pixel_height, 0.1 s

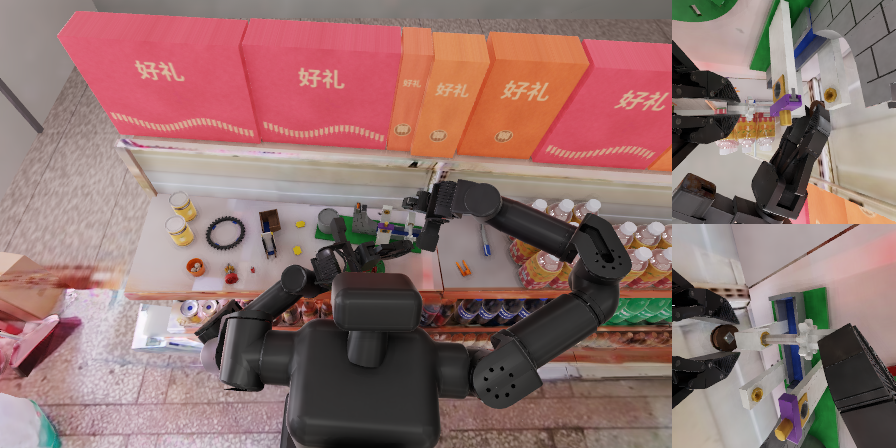R 246 984 674, -13 84 53, -96 -25 15, 36. L 215 986 533, 91 23 35, 26 -97 -3, 16. Camera 1088, 1 85 53, 100 -1 0

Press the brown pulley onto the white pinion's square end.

R413207104500500500489 L407246102500500500484
